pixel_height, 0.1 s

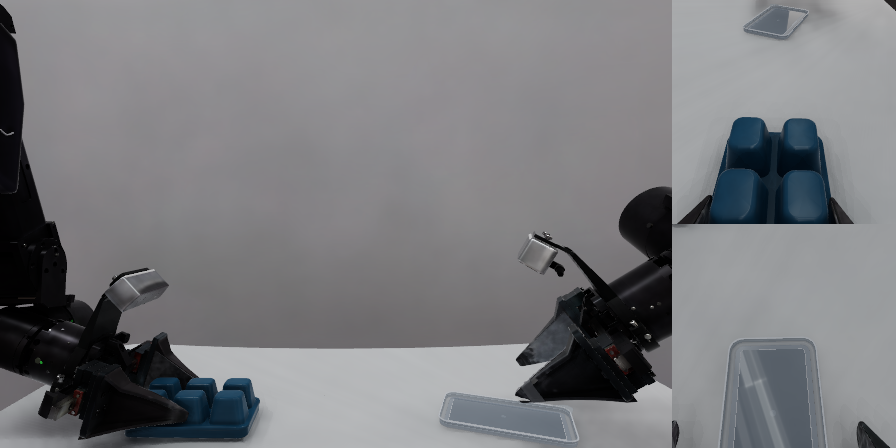R 179 154 390, -73 61 30, 39 2 92, 88. L -144 181 401, 95 32 -4, -3 -3 -100, 55. Camera 204, 0 4 100, 100 1 0

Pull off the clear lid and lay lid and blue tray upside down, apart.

R528351070502499502501 L185401021501500500481
